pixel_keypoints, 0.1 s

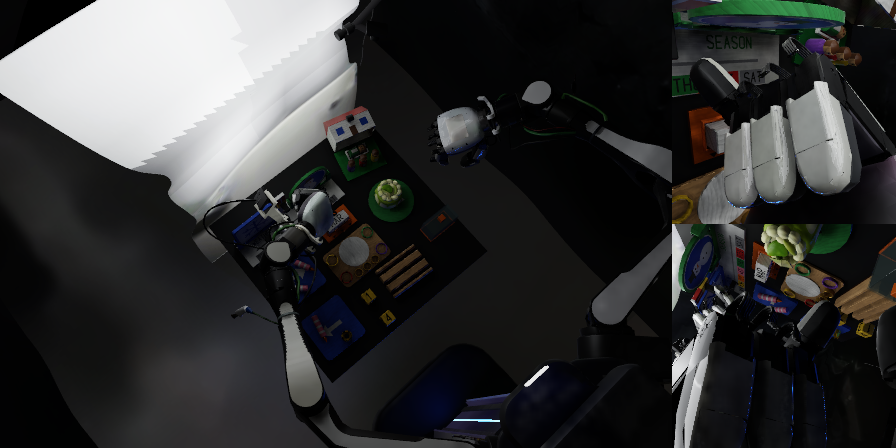R 270 -140 1322, -3 81 58, 100 5 -2, 24, tips 40 96 67, 43 46 72, 23 74 5, 38 72 -9, 49 71 -26. L -104 -27 1376, -29 17 94, 75 -57 34, 21, tips 34 -96 73, 35 -48 75, 17 -76 7, 31 -76 -4, 42 -79 -24. Camera 1392, 0 -28 -96

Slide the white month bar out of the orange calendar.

R626336500606408500628409500t500499500i500500500 L480474501477479503461497502t500500500i500500500
